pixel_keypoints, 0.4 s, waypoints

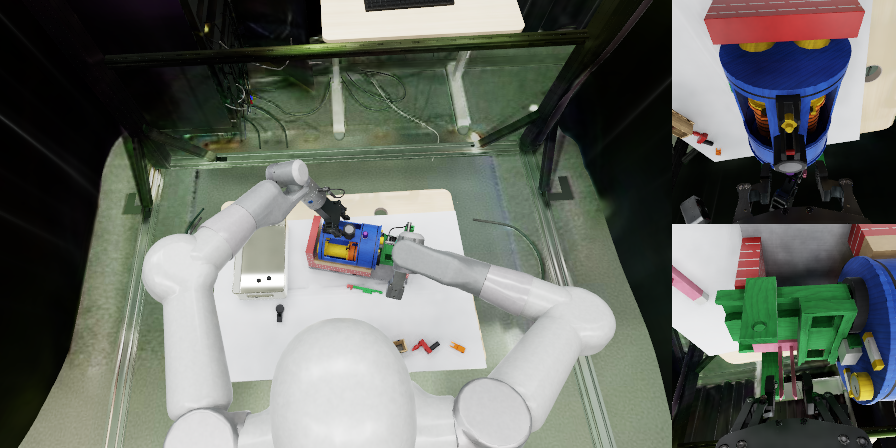R 190 47 1154, 11 -6 99, -98 -15 10, 25. L 19 2 1112, 50 46 74, 18 -89 42, 43. Camera 1229, -2 -43 -90

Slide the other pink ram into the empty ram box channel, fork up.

R582523463589531464571518468 L484469501509488498505514501
